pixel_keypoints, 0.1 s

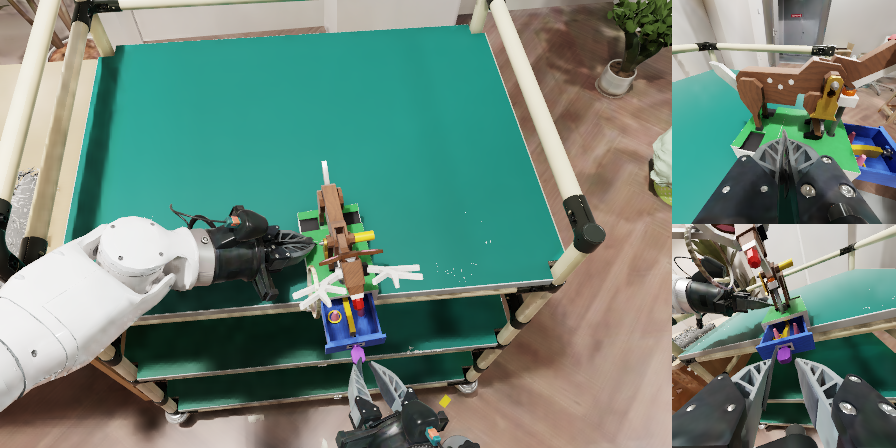R 39 195 714, -34 -60 72, 91 -3 41, 30. L -45 34 781, 81 -5 58, 39 79 -47, 0. Camera 746, 1 -51 -86

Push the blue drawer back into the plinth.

R563816515510702514540696511 L396548510472546509467530509
